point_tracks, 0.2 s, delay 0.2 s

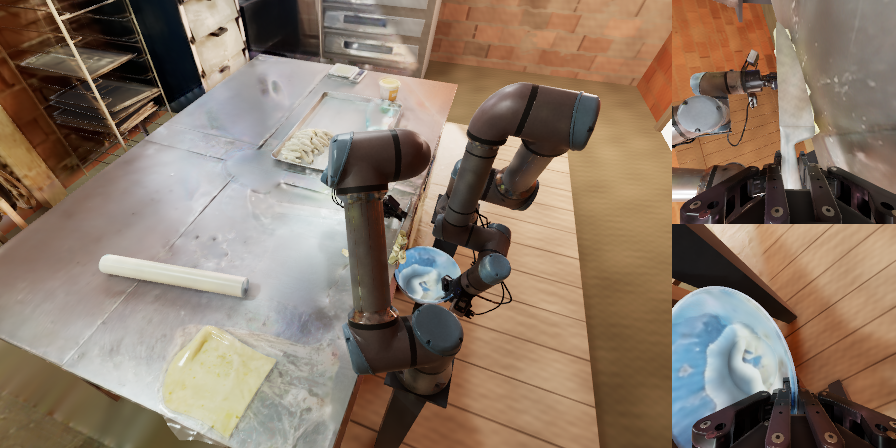R 384 259 1207, -17 47 87, 54 78 -31, 6. L 238 -29 1252, 87 49 1, -20 33 92, 25. Camera 949, 0 -68 -73
0: (463.4, 288.1, 1.103)
1: (444.2, 295.5, 1.211)
2: (448.9, 301.8, 1.203)
10: (373.1, 199.7, 1.250)
11: (399.8, 218.3, 1.272)
12: (404.5, 213.8, 1.231)

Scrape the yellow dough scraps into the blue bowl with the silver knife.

0: (463.3, 288.0, 1.103)
1: (444.7, 296.2, 1.210)
2: (448.4, 301.1, 1.204)
10: (388.0, 193.5, 1.202)
11: (417.0, 211.5, 1.212)
12: (419.4, 209.4, 1.194)
